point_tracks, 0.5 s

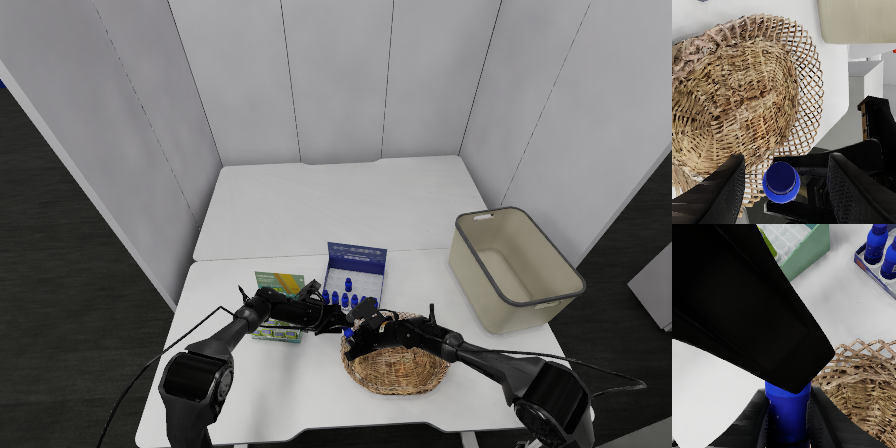R 44 296 868, -55 33 77, 69 -34 64, 22. L 19 263 873, 84 36 40, 54 -50 -68, 48. Camera 994, -3 -69 -72
0: (383.7, 334.7, 0.776)
1: (347.7, 343.1, 0.854)
2: (358.4, 334.0, 0.881)
10: (302.6, 313.7, 0.824)
11: (350.8, 321.2, 0.850)
12: (336.3, 328.9, 0.896)

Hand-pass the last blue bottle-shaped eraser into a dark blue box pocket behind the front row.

0: (383.7, 334.7, 0.776)
1: (350.6, 340.7, 0.861)
2: (355.7, 336.4, 0.874)
10: (302.6, 313.8, 0.825)
11: (345.9, 323.7, 0.865)
12: (340.5, 326.5, 0.882)
